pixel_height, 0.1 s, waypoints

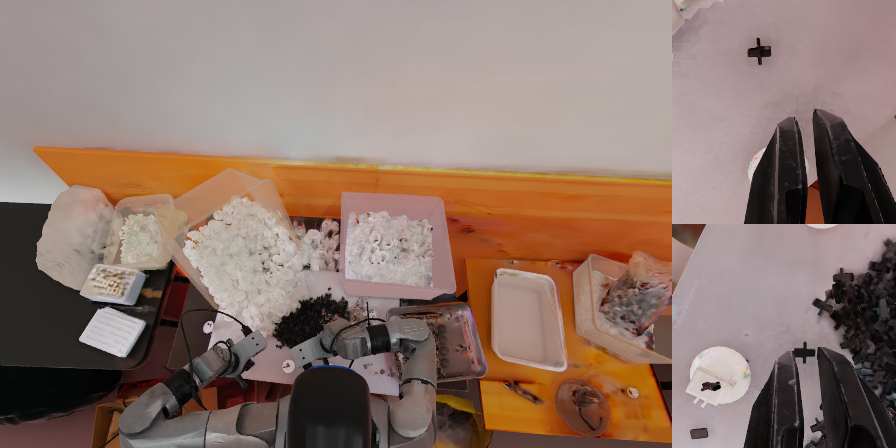R -28 981 104, -30 94 -16, -42 2 91, 9. L -203 986 83, 25 97 7, 64 -11 -76, 5. Camera 1004, 2 89 45, 100 -2 0

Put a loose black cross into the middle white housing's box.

R317355025500500500495 L250364017500500499499
